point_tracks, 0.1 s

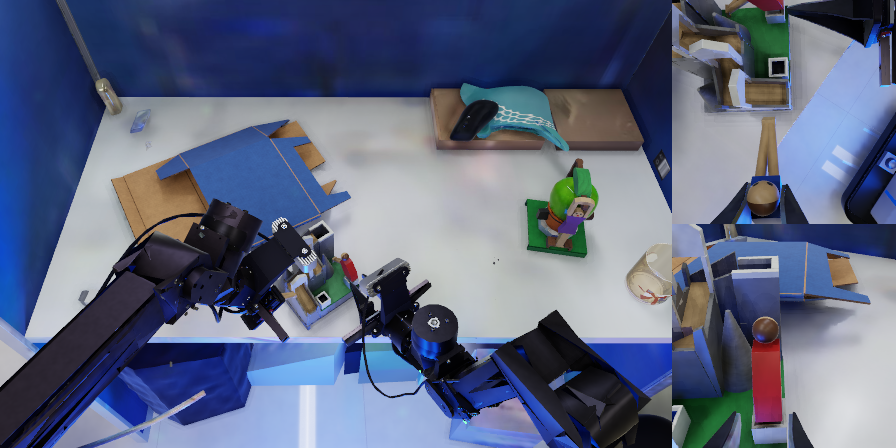R 39 98 880, -58 -55 60, 81 -49 33, 22. L -92 103 755, 33 24 91, 61 69 -40, 14. Camera 854, 0 -57 -82
0: (407.3, 331.7, 0.808)
1: (349.7, 289.7, 0.873)
2: (369.5, 276.6, 0.887)
10: (228.5, 285.4, 0.646)
11: (278.4, 305.4, 0.749)
12: (265.1, 287.9, 0.762)

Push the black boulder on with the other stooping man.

0: (423.9, 340.2, 0.788)
1: (361.8, 297.6, 0.850)
2: (381.2, 283.4, 0.864)
10: (247.2, 278.9, 0.654)
11: (291.2, 296.2, 0.759)
12: (283.2, 286.0, 0.767)
